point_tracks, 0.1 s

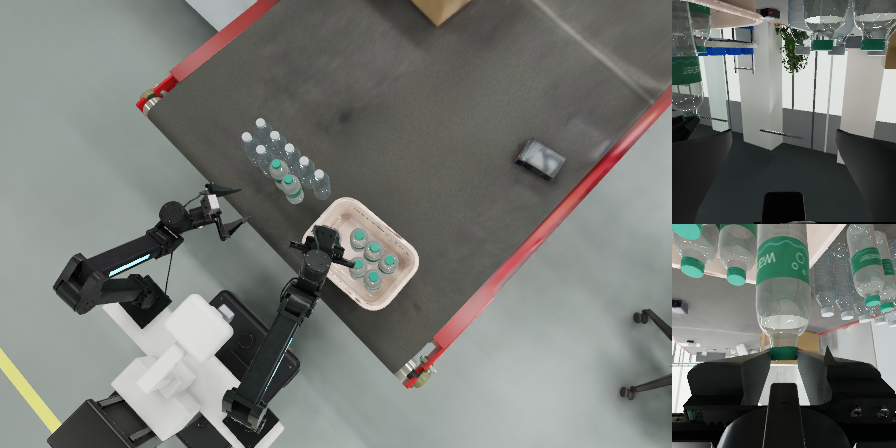R -14 28 1184, 28 -65 71, -94 -33 7, 27. L -265 -56 1264, 94 -30 13, -33 -92 21, 83. Camera 1488, 0 -23 -97
0: (316.7, 267.1, 1.099)
1: (339.0, 237.5, 1.183)
2: (322.2, 231.6, 1.186)
10: (200.4, 216.9, 1.248)
11: (237.1, 187.6, 1.275)
12: (247.4, 220.8, 1.253)

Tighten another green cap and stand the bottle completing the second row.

0: (313.8, 262.6, 1.064)
1: (330.1, 228.9, 1.147)
2: (322.6, 226.8, 1.148)
10: (207.1, 221.7, 1.247)
11: (243.2, 191.7, 1.275)
12: (254.2, 224.9, 1.252)
